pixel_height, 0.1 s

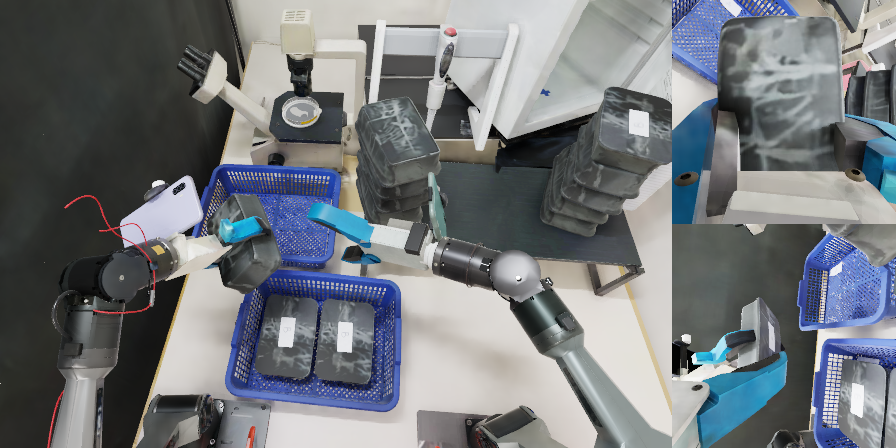R -16 576 339, -81 34 47, 40 92 3, 126. L -180 648 366, 32 68 66, 72 -63 30, 94. Camera 915, 0 85 53, 100 0 0

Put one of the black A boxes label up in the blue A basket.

R332223357477514528501 L268220330498493458485
